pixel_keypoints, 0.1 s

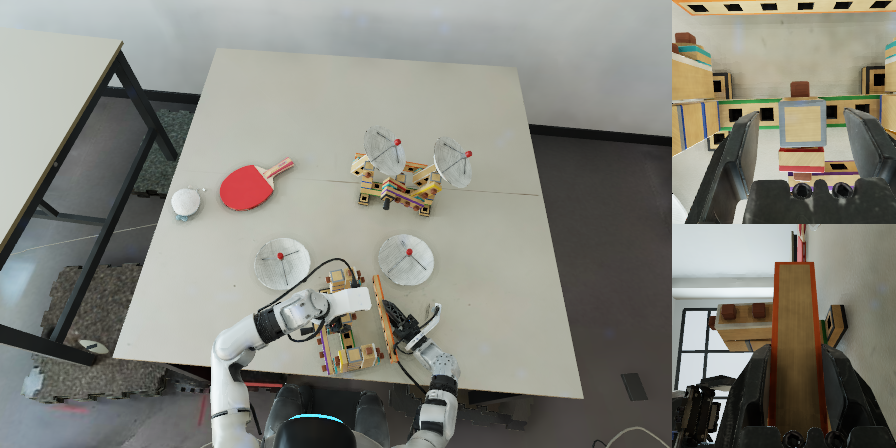R 127 212 1008, -64 -68 36, -2 48 87, 31. L 24 223 937, 48 33 82, 20 86 -47, 57. Camera 1050, 1 -47 -88

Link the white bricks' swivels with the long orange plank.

R581675500549620514548622487 L486628512514664509507614513
